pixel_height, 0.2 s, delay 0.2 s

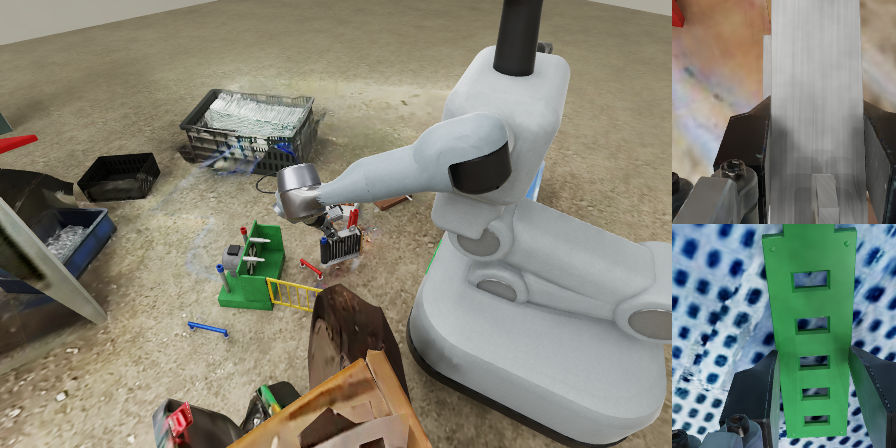R 624 1071 1217, -1 95 31, -100 0 -2, 29. L 13 983 897, 52 83 21, 38 0 -92, 29. Camera 1090, 0 71 70, 100 0 0

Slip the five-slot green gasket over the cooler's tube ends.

R476196034500500500471 L343238108500501498471
